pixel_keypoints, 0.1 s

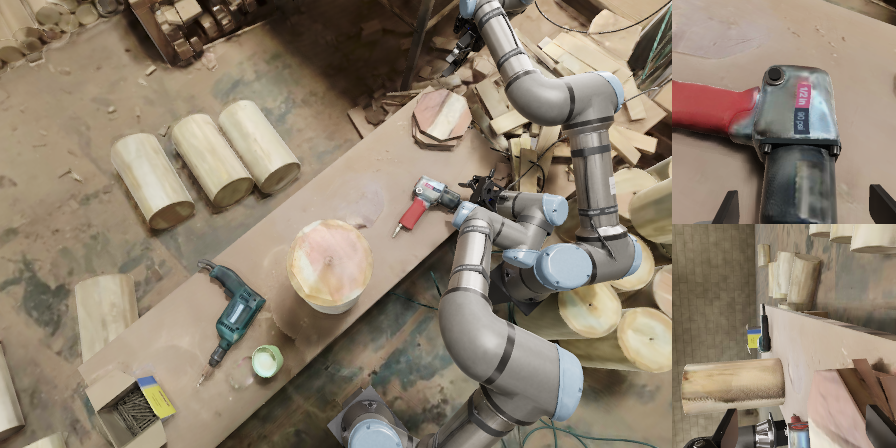R 349 -494 1277, -71 70 2, 15 12 98, 87. L 362 -79 1227, -56 -15 81, 39 -91 11, 87. Camera 1224, 0 -27 -96

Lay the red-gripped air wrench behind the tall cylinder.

R635230500610255496607283503 L646467512619436511606487510
